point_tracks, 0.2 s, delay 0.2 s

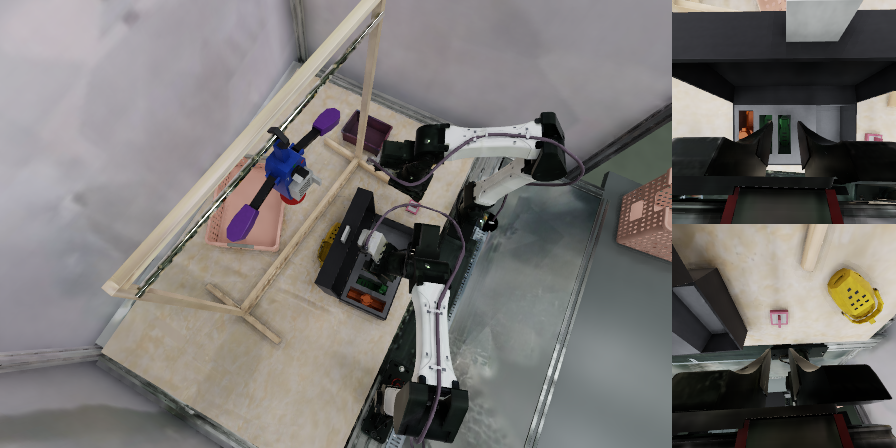R 234 -89 969, 0 29 96, 46 -85 25, 30. L 92 100 885, -69 -10 72, 41 -87 27, 40. Camera 1007, 0 -31 -95
0: (427.9, 175.8, 0.854)
1: (413.5, 200.5, 0.962)
2: (420.4, 186.3, 0.975)
10: (409.1, 270.7, 0.798)
11: (375.0, 251.6, 0.893)
12: (366.4, 272.1, 0.876)

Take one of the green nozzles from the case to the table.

0: (427.9, 175.7, 0.853)
1: (413.4, 200.4, 0.962)
2: (420.4, 186.2, 0.974)
10: (409.1, 270.7, 0.799)
11: (374.4, 252.2, 0.893)
12: (366.0, 272.7, 0.876)
